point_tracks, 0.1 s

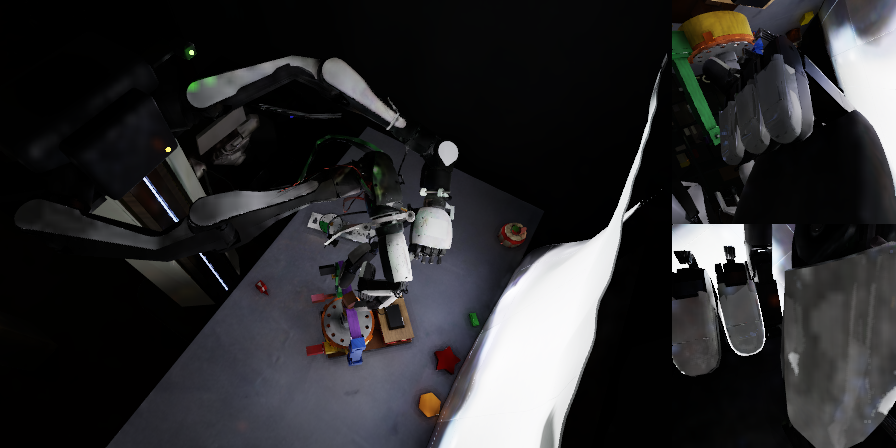R 31 135 705, -61 67 43, -52 -74 42, 32, tips 8 99 78, 9 41 83, 20 74 15, 38 74 5, 55 71 -2. L 144 60 888, -74 43 51, 17 86 -48, 30, tips 22 -99 76, 22 -42 76, 18 -72 14, 37 -71 3, 52 -70 -7. Camera 951, 0 -49 -87
0: (395.0, 254.9, 0.654)
1: (359.9, 306.3, 0.694)
2: (345.1, 283.8, 0.716)
3: (0.008, 0.099, 0.078)
4: (0.009, 0.041, 0.083)
5: (0.020, 0.074, 0.015)
6: (0.038, 0.074, 0.005)
7: (0.055, 0.071, -0.002)
10: (440.5, 228.1, 0.827)
11: (398.6, 258.8, 0.876)
12: (393.4, 240.0, 0.900)
13: (0.022, -0.099, 0.076)
14: (0.022, -0.042, 0.076)
15: (0.018, -0.072, 0.014)
16: (0.037, -0.071, 0.003)
17: (0.052, -0.070, -0.007)

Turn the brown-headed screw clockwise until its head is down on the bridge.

0: (400.5, 270.3, 0.607)
1: (363.5, 326.4, 0.645)
2: (345.8, 298.5, 0.671)
4: (0.009, 0.042, 0.083)
10: (440.4, 228.1, 0.827)
11: (398.7, 259.8, 0.875)
12: (393.1, 239.1, 0.901)
13: (0.022, -0.098, 0.076)
14: (0.022, -0.043, 0.076)
17: (0.052, -0.070, -0.006)
